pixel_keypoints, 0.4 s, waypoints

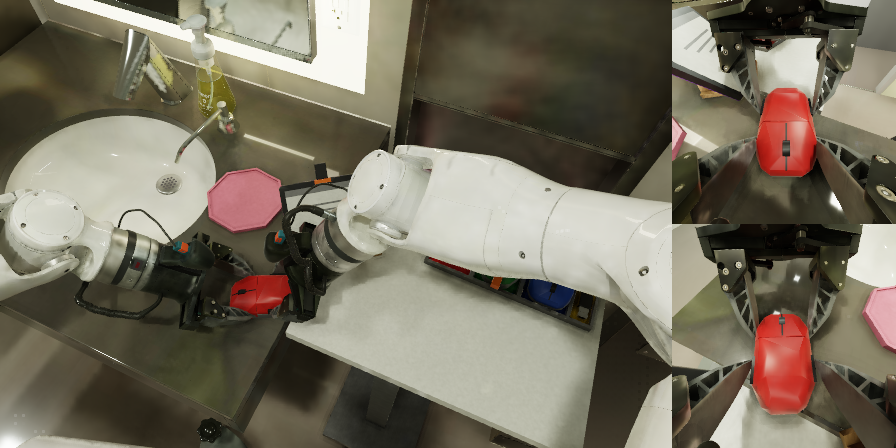R -91 101 750, -57 47 67, -2 -83 56, 63. L -136 112 763, 77 34 54, 3 83 -56, 62. Camera 705, 0 -57 -83

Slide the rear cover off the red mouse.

R492549501446617517448580486 L340576500412627516414591485
